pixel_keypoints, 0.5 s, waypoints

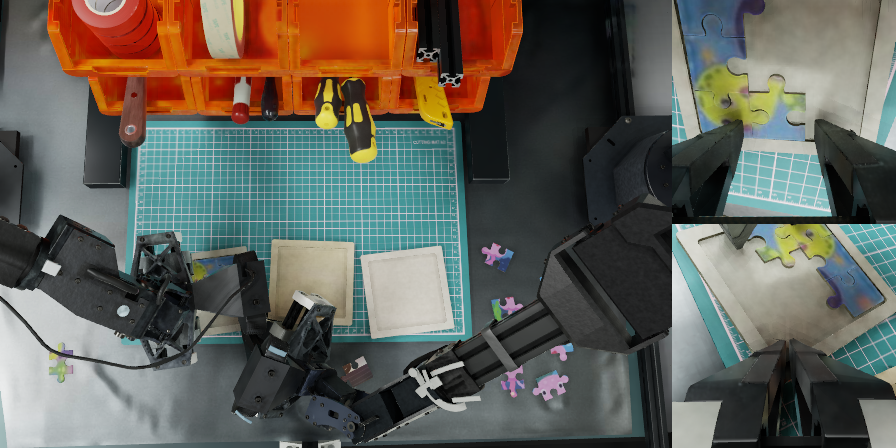R -110 124 759, -70 -41 59, 45 -89 -9, 0. L -199 93 761, -6 8 99, 14 99 -7, 37. Camera 790, 3 -19 -98

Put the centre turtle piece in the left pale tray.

R479726504414660505420639505 L302624467331655471326581473
